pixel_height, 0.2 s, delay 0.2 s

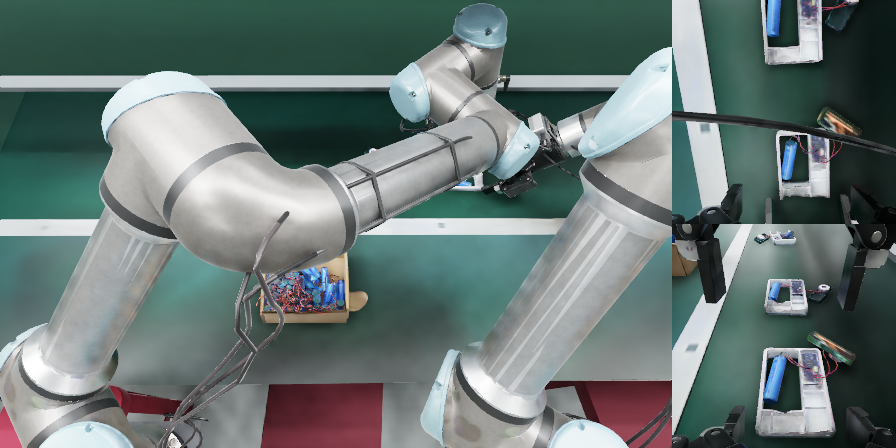R 315 856 574, -74 67 0, 2 3 100, 83. L 261 782 565, 16 99 -5, 9 4 100, 87. Camera 869, 0 88 47, 100 0 0

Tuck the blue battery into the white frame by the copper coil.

R499158073500500500505 L465158086500500500501
